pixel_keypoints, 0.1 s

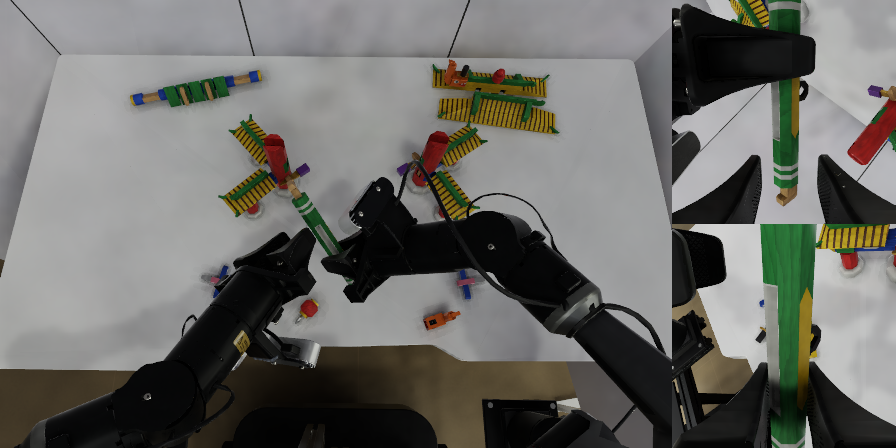R -1 44 576, -74 13 66, 45 -63 63, 19. L -50 23 518, 45 -63 63, -74 13 66, 34. Camera 750, 0 -29 -96

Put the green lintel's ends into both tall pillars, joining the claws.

R576537500496557511503542490 L400642499444530500476524493
